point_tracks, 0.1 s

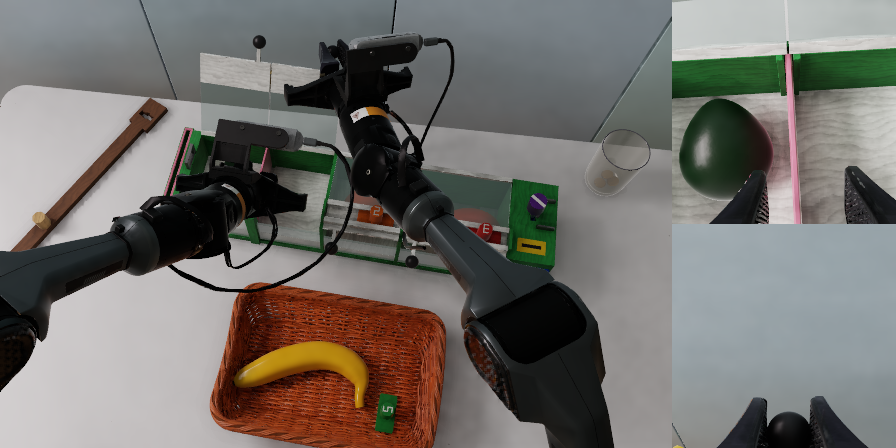R -4 -227 898, -30 -75 59, 95 -19 24, 18. L -110 -55 919, 12 -20 97, 98 17 -9, 29. Camera 939, 0 -41 -91
0: (361.7, 110.9, 0.827)
1: (319.0, 53.4, 0.893)
2: (346.2, 49.9, 0.902)
10: (231.0, 198.0, 0.803)
11: (272.5, 186.4, 0.917)
12: (237.4, 180.4, 0.921)

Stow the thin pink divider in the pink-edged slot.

0: (361.7, 110.9, 0.827)
1: (321.5, 53.1, 0.894)
2: (343.8, 50.1, 0.902)
10: (231.6, 195.7, 0.804)
11: (271.6, 184.2, 0.920)
12: (235.3, 178.2, 0.923)
